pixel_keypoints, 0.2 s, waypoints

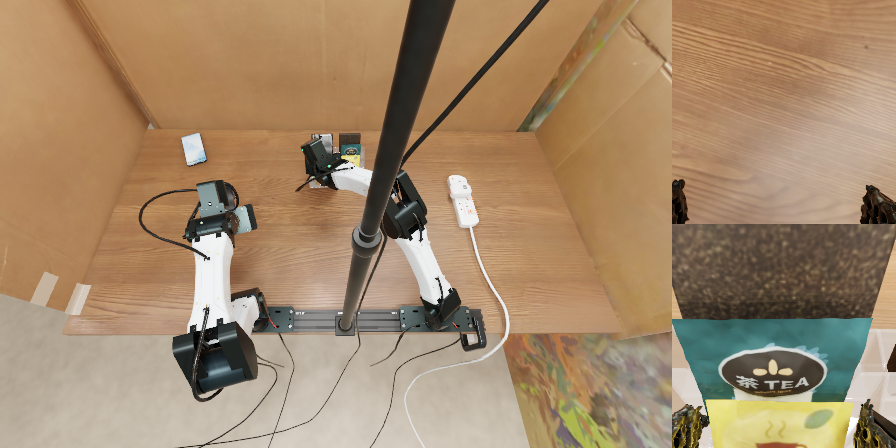R -45 -225 1046, -2 -42 91, 100 -4 1, 64. L -285 -11 832, -16 -9 98, 96 -23 14, 76. Camera 899, 1 -48 -88

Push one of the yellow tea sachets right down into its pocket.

R487417501474405501501403502 L390500500418487500380501499
